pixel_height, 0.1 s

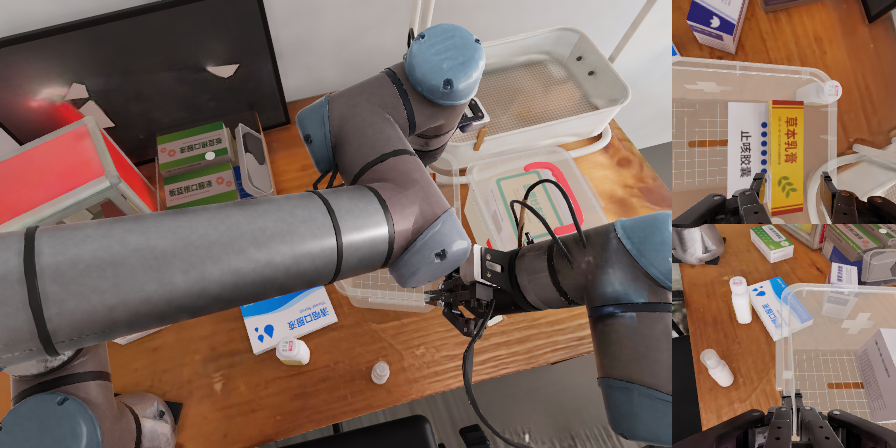R 119 598 174, -52 85 12, 13 -6 99, 4. L 98 575 393, 2 97 26, 10 -26 96, 54. Camera 747, -5 89 45, 100 5 0

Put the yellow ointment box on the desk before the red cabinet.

R435297150500500500496 L399178139500500500501
